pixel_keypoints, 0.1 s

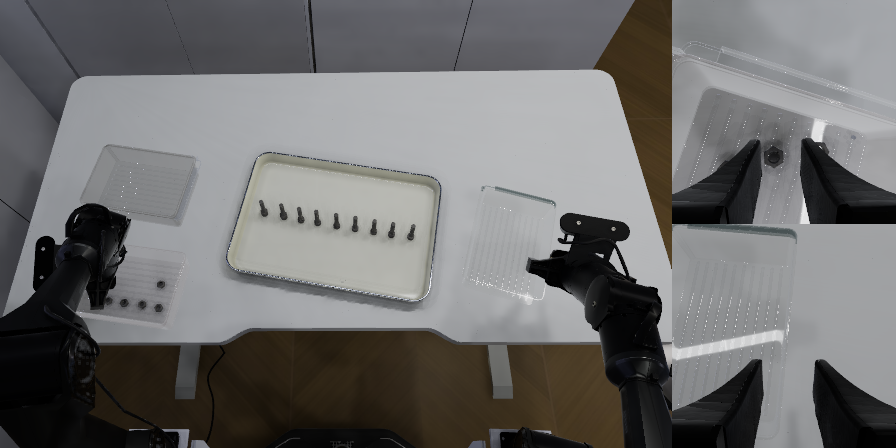R 360 61 793, 14 -14 98, 98 18 -11, 29. L -420 94 884, -42 39 82, -15 -92 36, 23. Camera 869, -2 -44 -90

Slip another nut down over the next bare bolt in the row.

R754587500710554500745563500 L264547501262563502261602500
